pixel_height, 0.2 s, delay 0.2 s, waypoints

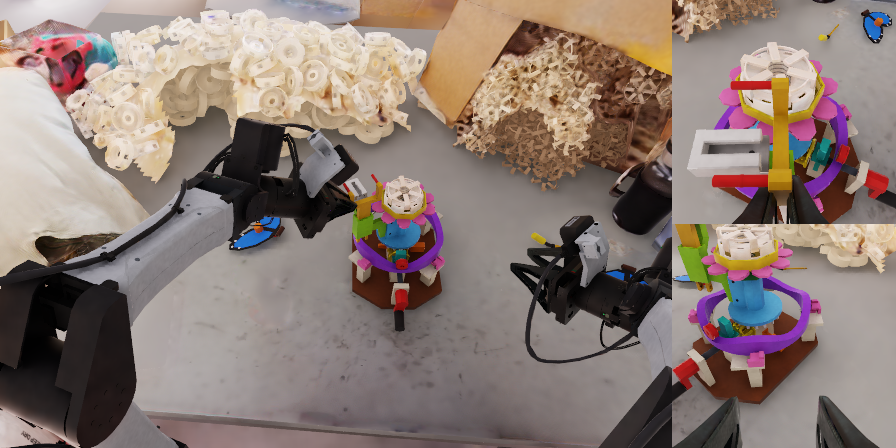R 286 566 378, -61 34 71, 76 0 65, 39. L 17 540 472, 79 51 35, 41 0 -91, 9. Camera 752, 0 78 62, 100 0 0

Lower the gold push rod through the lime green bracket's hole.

R528263185500500500501 L350205221502488499498
